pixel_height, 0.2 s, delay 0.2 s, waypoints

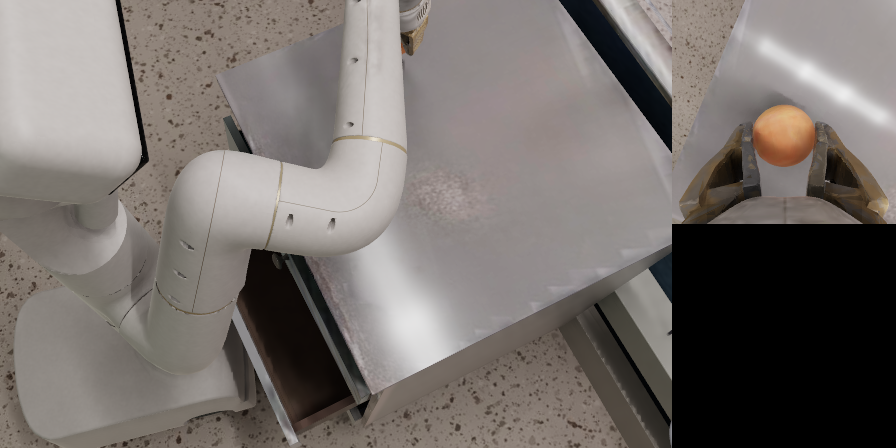R 99 926 677, 7 98 17, 83 4 -56, 57. Camera 1003, 0 94 35, 100 0 0

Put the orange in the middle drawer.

R383061081501500499460
